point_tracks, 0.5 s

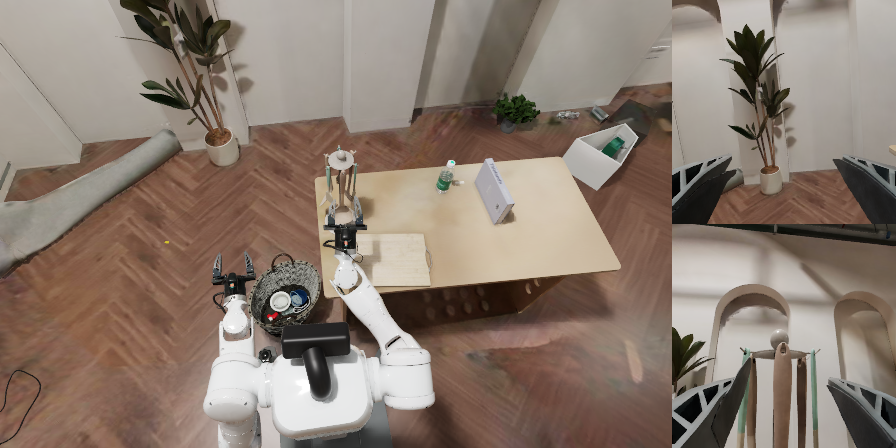R 31 -87 1267, -1 -100 5, 100 -1 1, 60. L -372 108 1349, -17 -86 48, 98 -10 17, 79. Camera 1377, -2 -53 -85
0: (345.6, 233.9, 1.262)
1: (333.3, 198.6, 1.267)
2: (356.8, 198.3, 1.268)
10: (234.1, 285.2, 1.291)
11: (246.9, 252.4, 1.357)
12: (218.6, 255.5, 1.340)

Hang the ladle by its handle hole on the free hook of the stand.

done
